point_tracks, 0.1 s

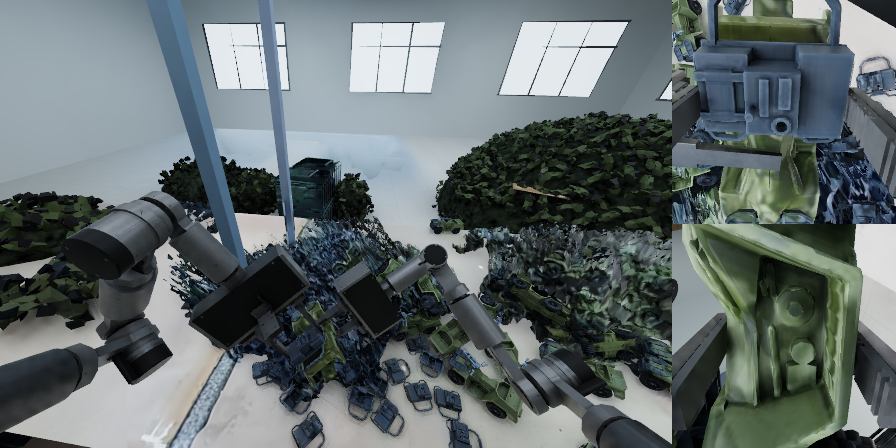R -39 242 496, -83 56 0, 52 76 39, 47. L -62 213 420, 51 74 44, -79 60 -11, 64. Base. Camera 787, 1 -85 -53
0: (363.5, 304.3, 0.497)
1: (309.3, 326.4, 0.483)
2: (326.1, 344.0, 0.509)
10: (259.5, 301.0, 0.368)
11: (283.6, 355.1, 0.416)
12: (320.4, 324.9, 0.425)
base: (0.000, 0.000, 0.000)

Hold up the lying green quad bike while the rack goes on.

0: (363.5, 304.3, 0.497)
1: (315.2, 332.6, 0.492)
2: (320.6, 338.3, 0.501)
10: (261.0, 302.3, 0.367)
11: (294.5, 348.3, 0.418)
12: (313.2, 332.9, 0.422)
base: (0.000, 0.000, -0.001)
